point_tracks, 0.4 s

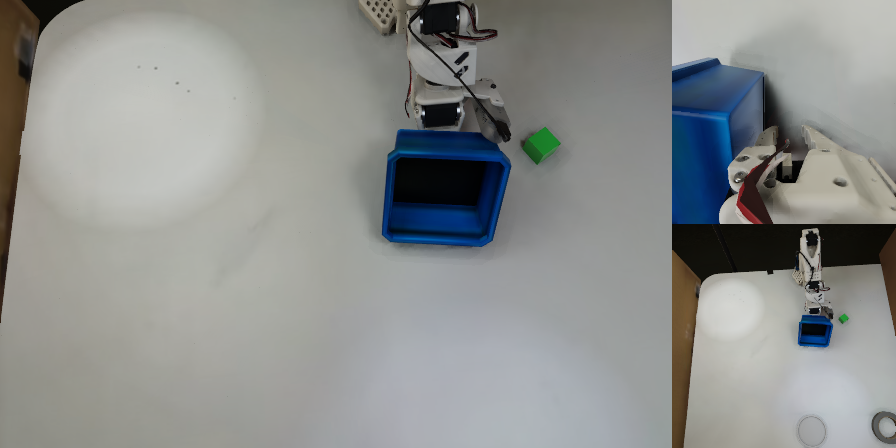R 107 -65 644, 8 78 62, 1 -62 78, 18. Camera 610, -3 -33 -94
0: (438.0, 58.3, 0.570)
1: (437.6, 174.1, 0.629)
2: (433.4, 154.8, 0.659)

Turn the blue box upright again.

0: (453.5, 71.0, 0.522)
1: (445.5, 182.6, 0.601)
2: (441.4, 156.3, 0.626)
